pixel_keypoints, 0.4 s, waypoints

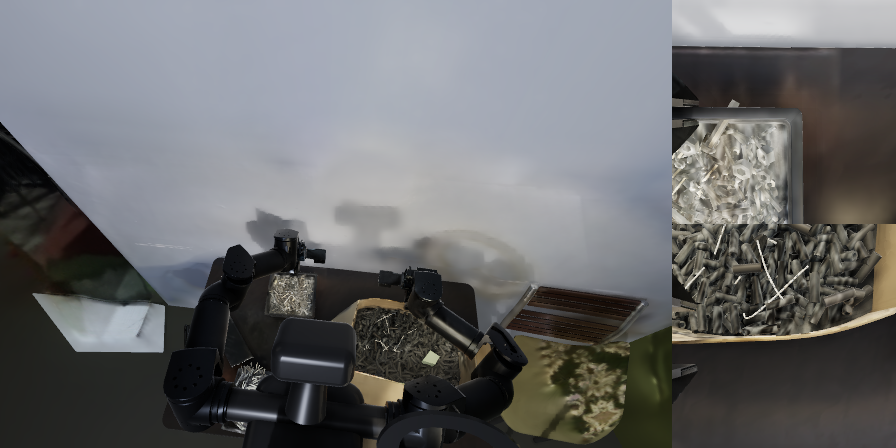R 260 278 1261, -2 55 83, 19 -82 55, 41. L -169 196 1424, -3 57 82, -5 82 -57, 9. Camera 1357, 3 -57 -82

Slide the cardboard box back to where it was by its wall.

R577601526569629527570611521 L456546482457576480458561486
